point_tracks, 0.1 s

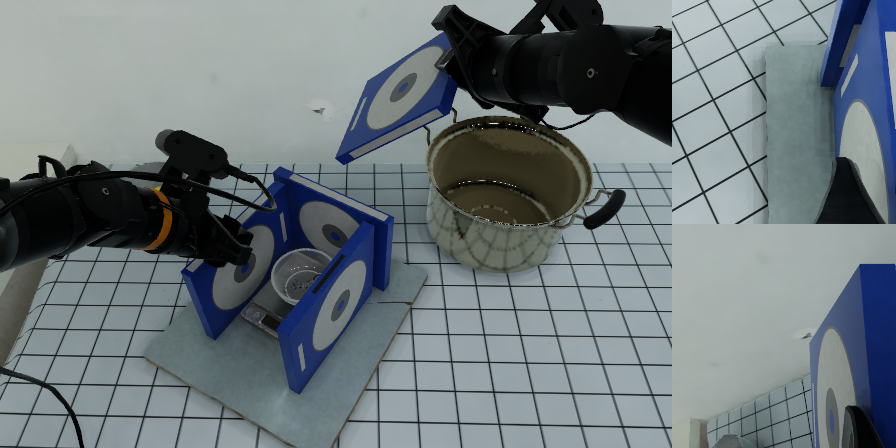R 124 -166 561, -32 -29 90, 73 53 43, 15. L -126 11 633, 38 9 92, 84 38 -38, 35. Camera 620, -3 -67 -75
0: (527.9, 68.8, 0.452)
1: (443.8, 54.8, 0.553)
2: (465.1, 76.8, 0.568)
10: (160.4, 224.1, 0.522)
11: (247.6, 242.2, 0.622)
12: (212.1, 224.0, 0.643)

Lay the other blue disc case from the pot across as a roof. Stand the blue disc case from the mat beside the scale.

0: (501.6, 98.1, 0.459)
1: (425.6, 73.2, 0.557)
2: (435.6, 87.3, 0.567)
10: (158.1, 223.2, 0.518)
11: (246.5, 242.3, 0.618)
12: (210.1, 223.7, 0.639)
